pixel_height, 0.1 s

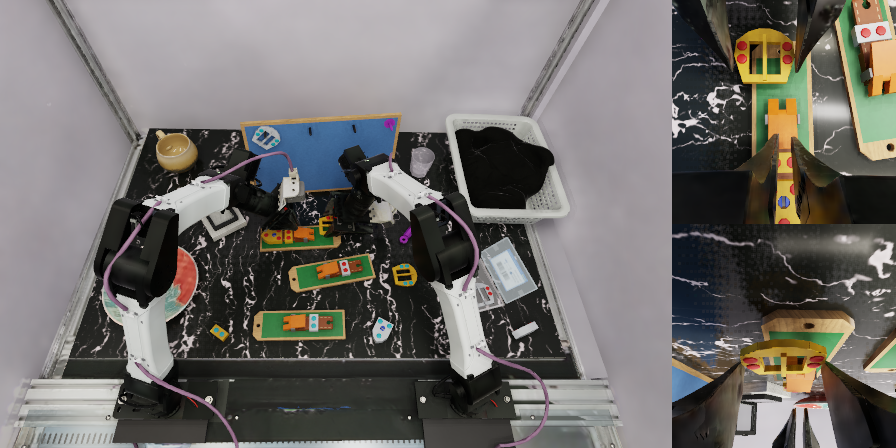R 4 850 540, -28 96 3, 7 5 -100, 60. L -85 814 516, 81 58 4, 6 -1 -100, 7. Camera 889, 2 84 54, 100 -2 0

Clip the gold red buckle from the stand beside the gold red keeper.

R331230029493501498489 L294225072499500501499
